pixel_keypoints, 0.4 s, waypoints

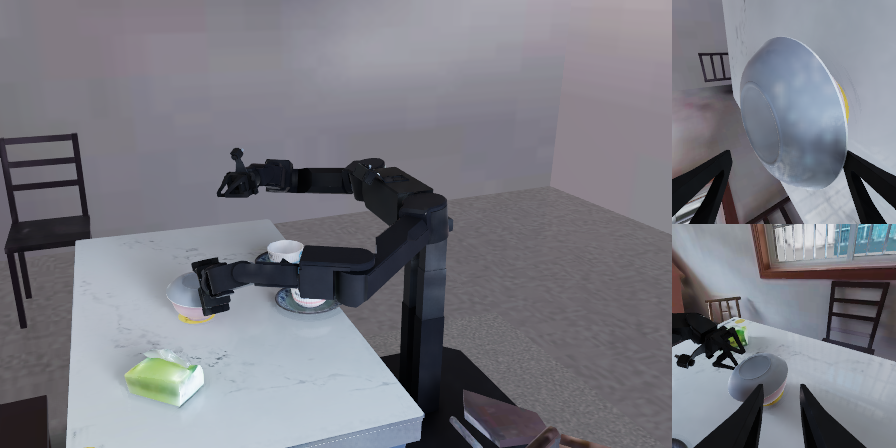R -324 -88 1889, -53 41 -74, -83 -9 55, 27. L -335 168 1675, -41 23 88, 26 96 -12, 89. Base. Camera 841, 0 -94 -34

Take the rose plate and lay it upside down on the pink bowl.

R415433500396456499382454501 L381583502375626502364560502 B500500500
